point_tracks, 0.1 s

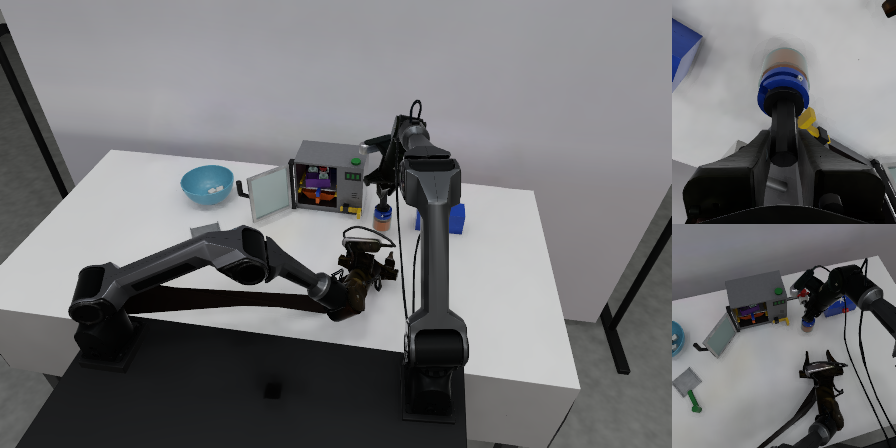R 123 -83 1243, -15 55 82, -90 27 -35, 19. L 100 72 1216, 35 -42 84, -93 -23 28, 67. Camera 888, 0 -76 -65
0: (396.4, 160.1, 1.144)
1: (390.9, 189.2, 1.250)
2: (377.8, 193.0, 1.236)
10: (361.3, 277.8, 1.115)
11: (359.8, 248.6, 1.228)
12: (393.2, 257.4, 1.204)

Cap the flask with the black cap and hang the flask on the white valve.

0: (396.7, 159.8, 1.149)
1: (388.1, 188.3, 1.254)
2: (381.3, 190.4, 1.247)
10: (361.3, 277.6, 1.115)
11: (359.6, 248.6, 1.228)
12: (393.3, 257.3, 1.204)
